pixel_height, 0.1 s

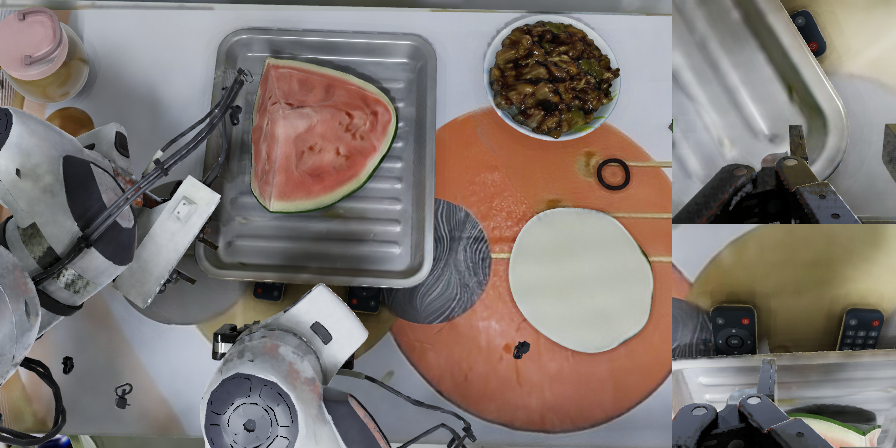R -49 948 152, 3 94 34, -100 0 7, 72. L -166 1008 249, 40 91 -9, -54 15 -83, 44. Camera 1100, 0 96 28, 100 0 0

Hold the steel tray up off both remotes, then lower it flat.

R282325122505501500497 L203261070499509499501
